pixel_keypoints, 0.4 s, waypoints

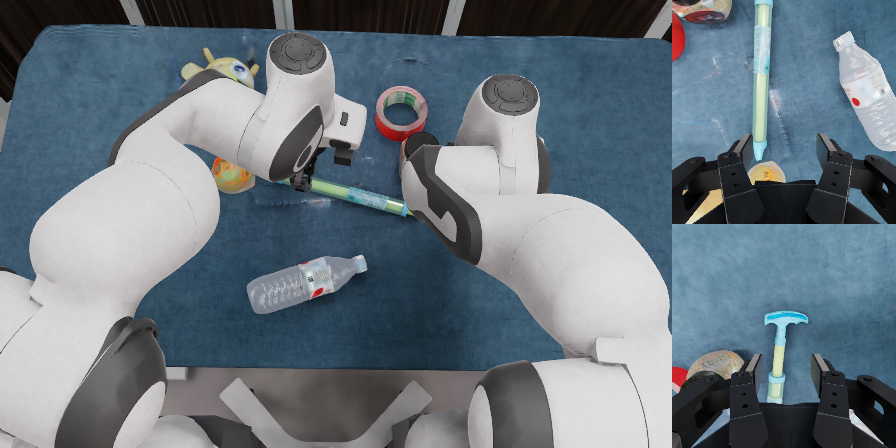R 219 -51 1084, 1 33 94, -18 93 -33, 43. L -45 -97 1064, 0 33 94, -20 92 -33, 56. Camera 1173, 0 -34 -94

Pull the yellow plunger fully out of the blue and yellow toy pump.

R629432585619451575613492577 L506383627501452616511403612
